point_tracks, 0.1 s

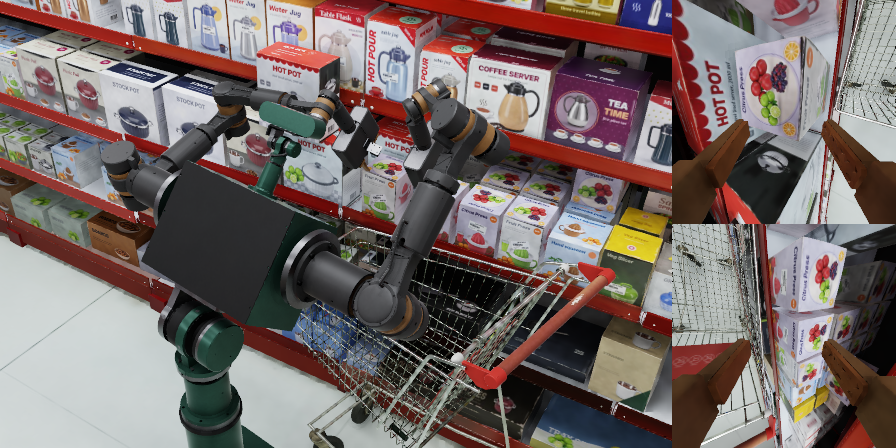R 252 -111 1860, 32 51 80, 49 -81 32, 50. L 97 -179 2061, 41 47 78, -46 84 -27, 51. Base. Head 0 30. Camera 1237, 0 -83 -56
0: (426.8, 151.4, 1.763)
1: (431.0, 190.8, 1.848)
2: (443.5, 168.5, 1.871)
10: (353.9, 134.4, 1.968)
11: (365.3, 169.7, 2.052)
12: (376.9, 148.5, 2.071)
base: (0.000, 0.000, 0.000)
head: (0.000, 0.522)

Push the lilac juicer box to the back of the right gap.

0: (426.8, 151.4, 1.763)
1: (430.9, 190.7, 1.848)
2: (443.5, 168.4, 1.871)
10: (342.6, 128.7, 2.002)
11: (353.0, 161.9, 2.092)
12: (363.8, 141.1, 2.109)
base: (0.000, 0.000, 0.001)
head: (0.000, 0.521)
